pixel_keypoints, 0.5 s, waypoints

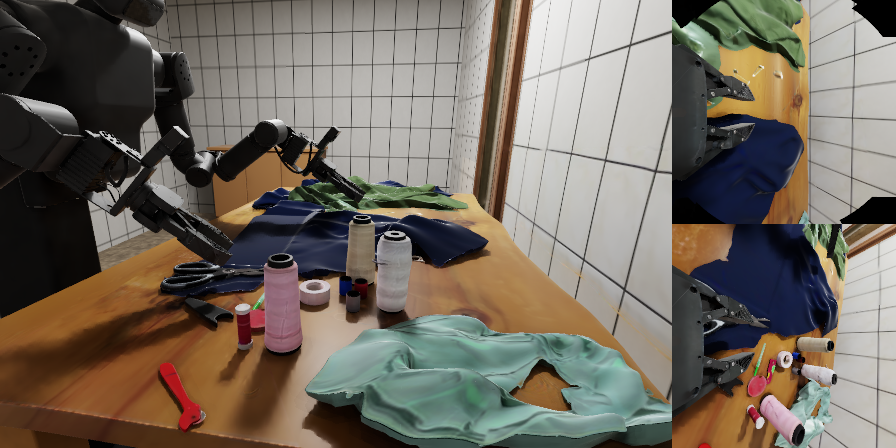R -197 52 625, 72 59 36, 24 27 -93, 57. L 73 -85 1064, 81 59 -1, -20 26 -95, 46. Camera 296, 1 -96 -28

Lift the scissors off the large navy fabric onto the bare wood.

R340497590393545580392565598 L498429495526471508528465500
